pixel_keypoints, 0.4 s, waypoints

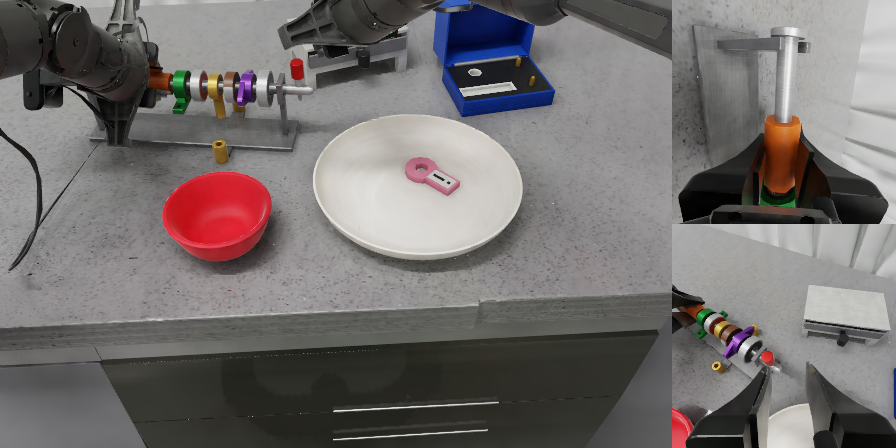R -3 -195 634, -38 -2 93, 86 -38 34, 29. L -218 -165 734, 10 -3 99, 6 -100 -3, 24. Camera 480, -2 -69 -72

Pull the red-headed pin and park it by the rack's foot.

R525183532458249527494229525 L268254500317278501316304500
